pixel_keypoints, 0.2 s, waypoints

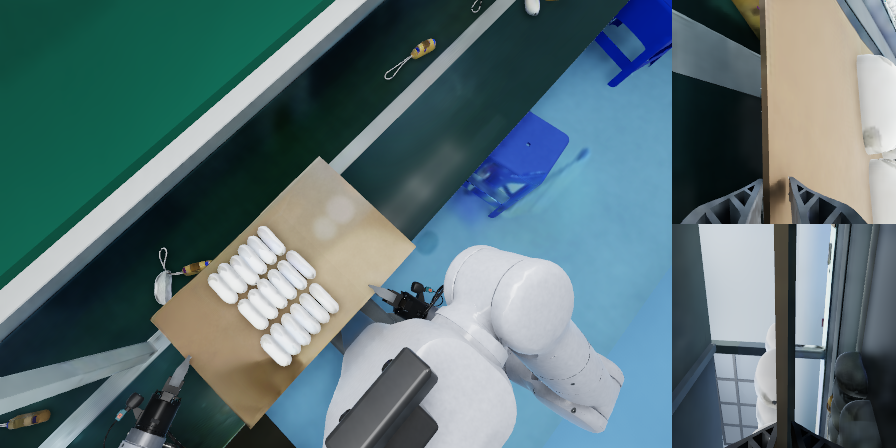R 98 170 825, -87 -49 3, -6 16 99, 3. L -365 343 769, 25 -74 62, 42 -50 -76, 11. Camera 927, 0 -22 -98

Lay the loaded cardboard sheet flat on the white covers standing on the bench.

R572632498533601502531600493 L321791498351709502351711495
